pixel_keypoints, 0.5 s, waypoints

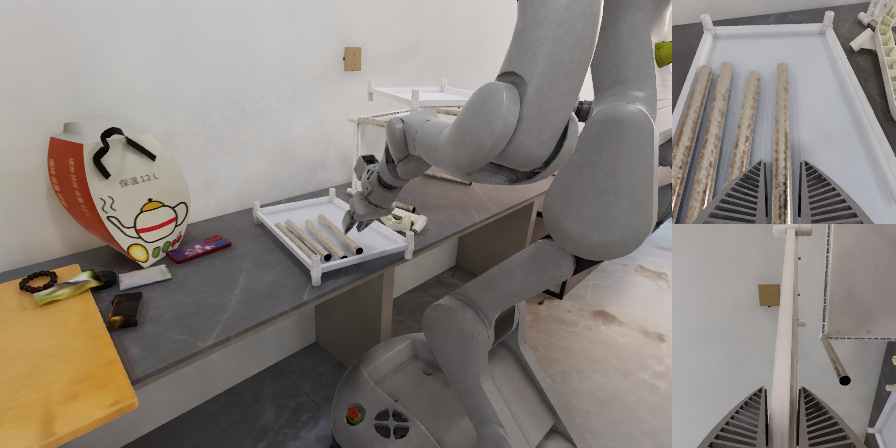R 443 -372 1170, -85 -28 44, -7 90 43, 30. L 44 11 1034, -28 45 85, 91 -16 38, 32. Camera 503, 0 -92 -39

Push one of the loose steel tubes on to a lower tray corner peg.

R692321500650307505648317495 L533497516524525513510530516
